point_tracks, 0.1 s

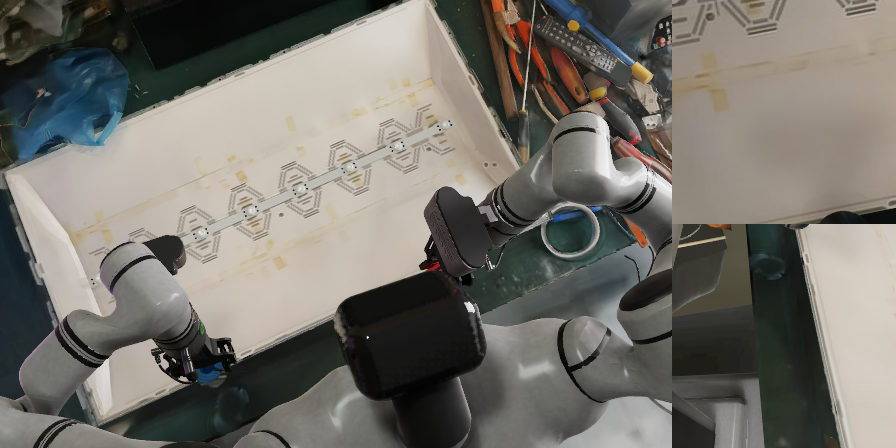R 129 64 1131, -38 42 82, -31 -90 32, 16. L -174 194 1130, 6 42 90, 97 -25 5, 44. Camera 1260, 0 -24 -97
0: (477.5, 234.8, 1.032)
1: (436.3, 283.5, 1.125)
2: (427.1, 259.5, 1.137)
10: (187.5, 341.0, 1.021)
11: (230.1, 361.2, 1.131)
12: (184.3, 373.2, 1.128)

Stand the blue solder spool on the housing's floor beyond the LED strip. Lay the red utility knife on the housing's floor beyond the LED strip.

0: (462.6, 216.1, 1.034)
1: (421.1, 257.9, 1.132)
2: (416.5, 244.3, 1.138)
10: (181.0, 322.3, 1.027)
11: (207.8, 346.1, 1.137)
12: (193.4, 349.8, 1.136)
